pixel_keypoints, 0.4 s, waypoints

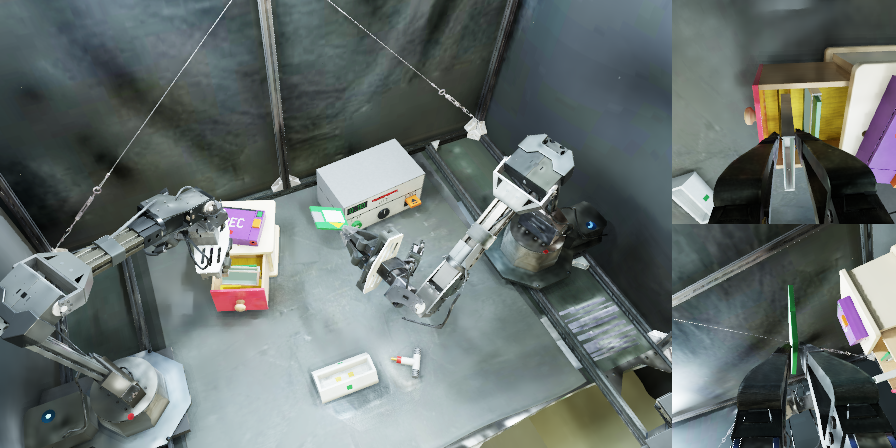R 20 16 1072, -62 -62 47, -30 75 59, 4. L -231 94 1102, -1 60 80, -5 -80 60, 10. Camera 1075, 0 -61 -80

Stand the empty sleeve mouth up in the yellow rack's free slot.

R549570500510507502508516498 L381521510392563506391576512
